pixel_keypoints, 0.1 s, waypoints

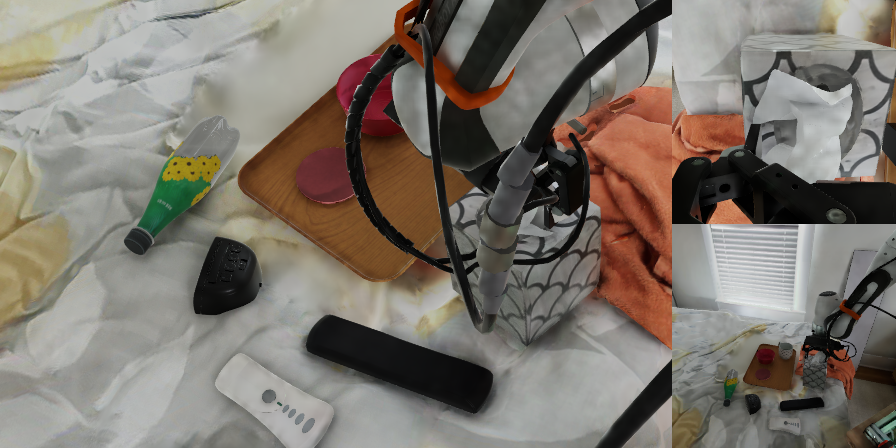R 180 -27 894, 19 59 78, -63 -54 56, 88. Camera 862, -18 -59 -79

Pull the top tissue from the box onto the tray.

R678335500708487513657433488
